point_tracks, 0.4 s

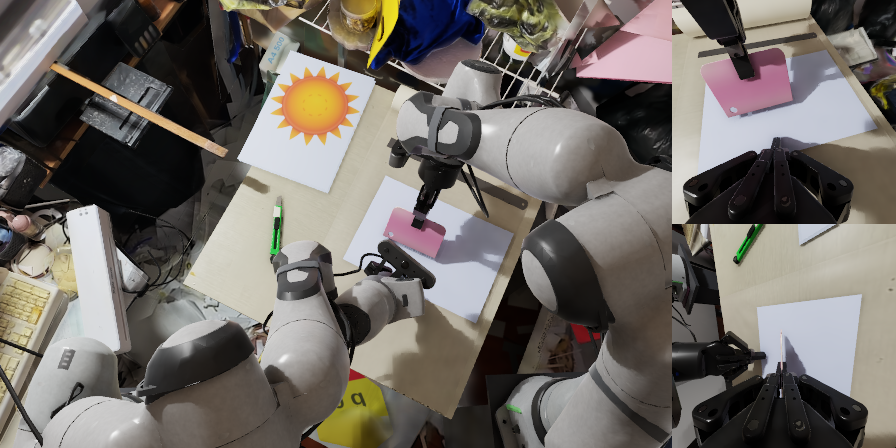R 168 -6 1197, -21 73 65, 39 -55 74, 3. L 134 112 1217, 34 -12 93, 75 63 -20, 0. Camera 1207, 0 -32 -95
0: (437.1, 175.2, 1.118)
1: (416.6, 224.4, 1.188)
2: (419.9, 218.2, 1.205)
10: (385.2, 291.2, 1.106)
11: (404.3, 281.3, 1.215)
12: (396.8, 275.1, 1.219)

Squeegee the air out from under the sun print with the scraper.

0: (438.4, 187.2, 1.129)
1: (416.8, 233.6, 1.202)
2: (419.5, 228.0, 1.217)
10: (385.1, 292.4, 1.116)
11: (403.7, 282.5, 1.226)
12: (396.3, 276.3, 1.230)
